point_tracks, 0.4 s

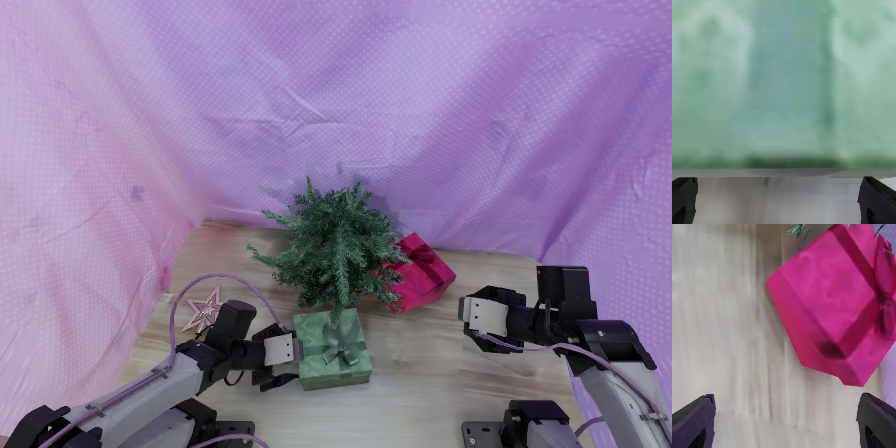R 267 179 671, -47 9 88, 15 -97 19, 63. L -94 299 763, 72 30 63, 14 82 -55, 74. Camera 828, -3 -64 -77
0: (531.5, 325.3, 0.566)
1: (470.5, 336.9, 0.664)
2: (473.8, 293.9, 0.679)
10: (246.4, 355.1, 0.688)
11: (295.5, 380.8, 0.738)
12: (292.3, 336.7, 0.789)

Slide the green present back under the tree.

0: (531.5, 325.2, 0.566)
1: (470.6, 336.8, 0.664)
2: (474.0, 293.8, 0.679)
10: (247.3, 352.5, 0.689)
11: (297.6, 375.7, 0.740)
12: (293.7, 332.2, 0.788)
